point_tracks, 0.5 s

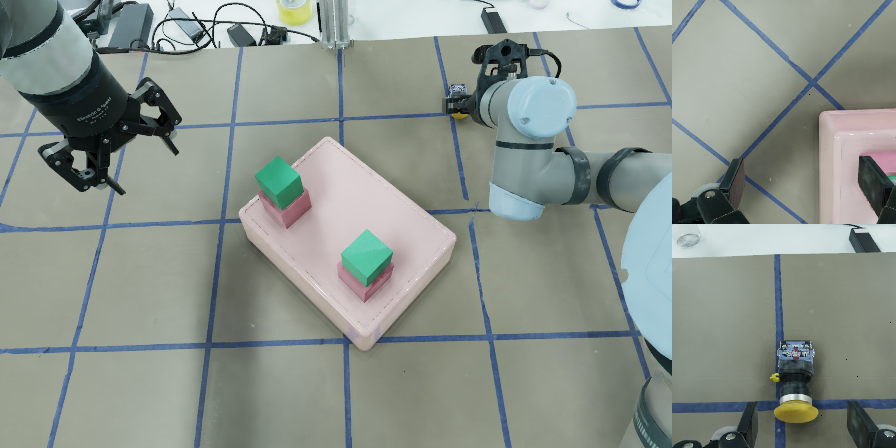R 270 -246 787, 1 -32 95, 100 -4 -3, 66. L -248 -72 506, 4 41 91, 71 -66 26, 80. Camera 692, -5 -41 -91
0: (490.5, 104.5, 0.674)
1: (447.6, 103.9, 0.789)
2: (490.3, 102.0, 0.786)
10: (89.5, 105.8, 0.397)
11: (177.7, 146.1, 0.519)
12: (113.9, 193.2, 0.493)

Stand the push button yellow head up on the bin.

0: (476.4, 92.1, 0.730)
1: (440.0, 92.8, 0.845)
2: (478.0, 91.7, 0.842)
10: (89.4, 105.8, 0.397)
11: (177.8, 145.9, 0.520)
12: (113.6, 193.3, 0.493)
